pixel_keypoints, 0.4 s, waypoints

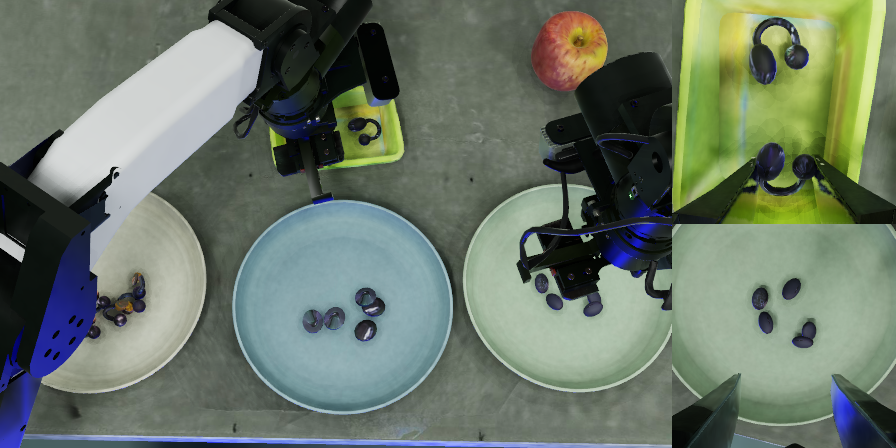R 217 37 793, -1 34 94, 95 -28 11, 45. L -27 -82 919, 10 22 97, 23 94 -23, 26. Camera 866, 1 -34 -94

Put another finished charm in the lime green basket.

R806491500728583500795551500 L454312514480415511465327514
